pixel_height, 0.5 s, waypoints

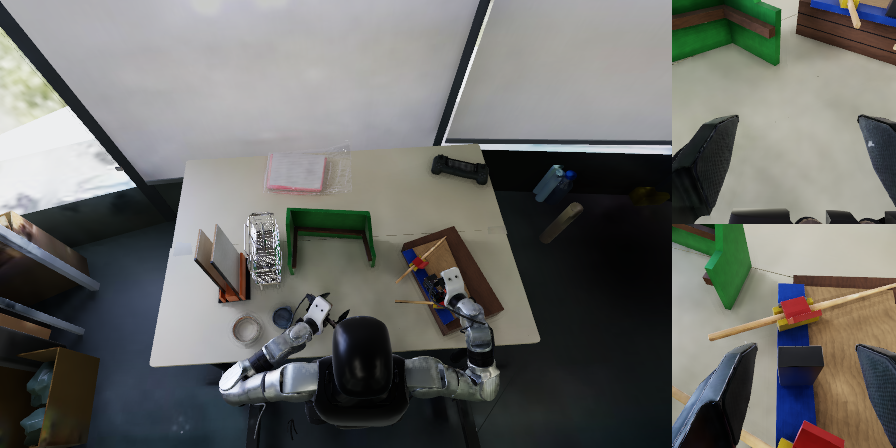R 271 1020 385, -31 51 80, 93 -1 37, 58. L -15 1066 324, 64 36 68, 74 -6 -67, 75. Camera 1175, -2 87 49, 100 2 0

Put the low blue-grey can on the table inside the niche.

R434278155500499500501 L283316067478455519505
